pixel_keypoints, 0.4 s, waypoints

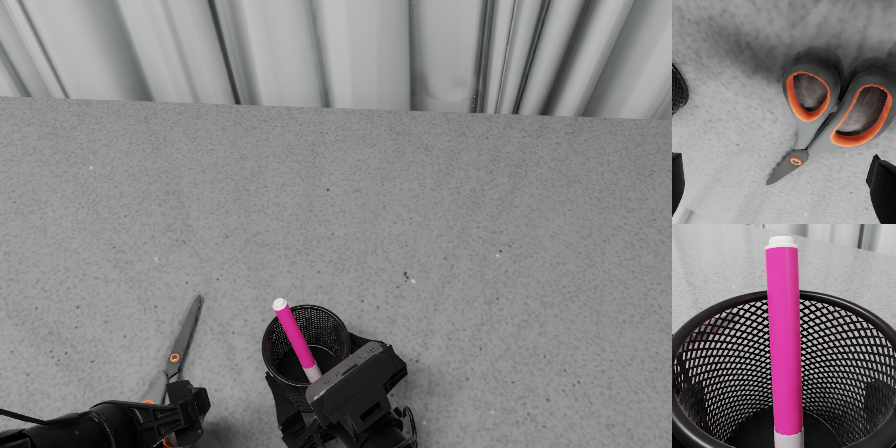R -29 150 637, -58 -46 68, 80 -50 34, 85. L -182 192 584, 21 7 98, -93 32 17, 96. Camera 669, 0 -57 -82

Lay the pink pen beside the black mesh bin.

R542819500444736507502673493 L256840513333807504380719479
